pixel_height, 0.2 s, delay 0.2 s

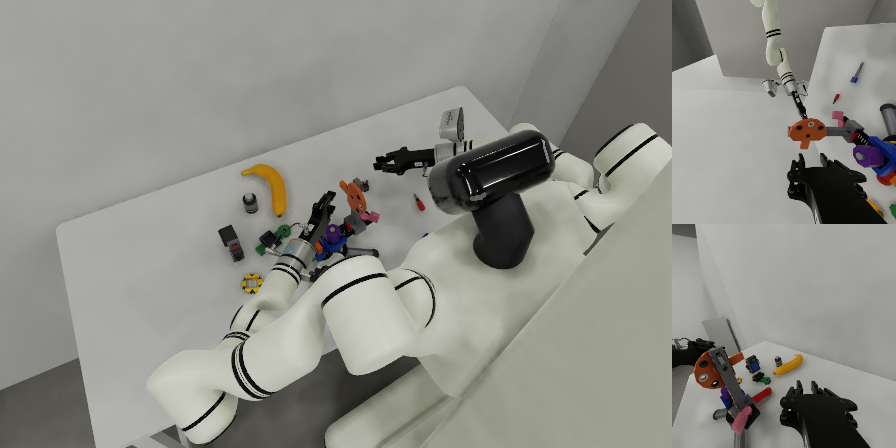R 108 877 761, -92 35 17, 27 24 93, 21. L -13 814 594, 38 16 91, -2 99 -16, 33. Camera 1035, 0 83 56, 100 0 0

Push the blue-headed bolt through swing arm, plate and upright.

R388163160469514503509 L314213221467487502501
